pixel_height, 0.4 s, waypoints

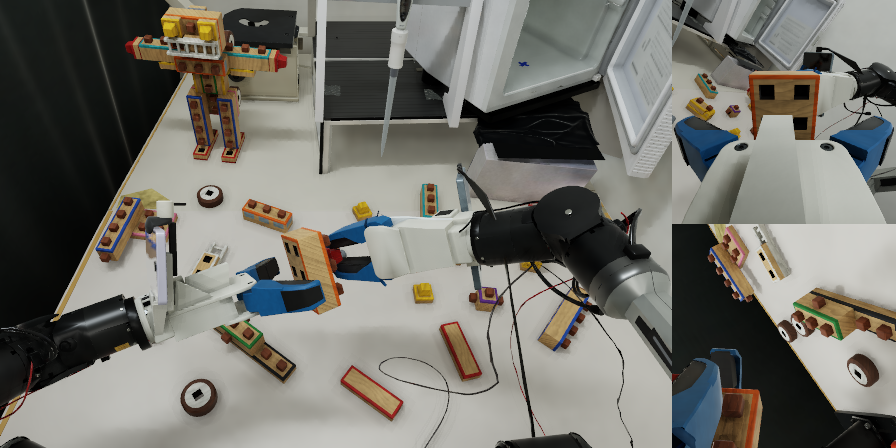R 23 489 379, -76 55 33, 31 76 -57, 18. L -17 472 337, 88 0 48, 36 -65 -66, 59. Camera 705, 4 75 66, 100 -5 0

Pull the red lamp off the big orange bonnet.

R361230213509516493482 L298274224499498502459
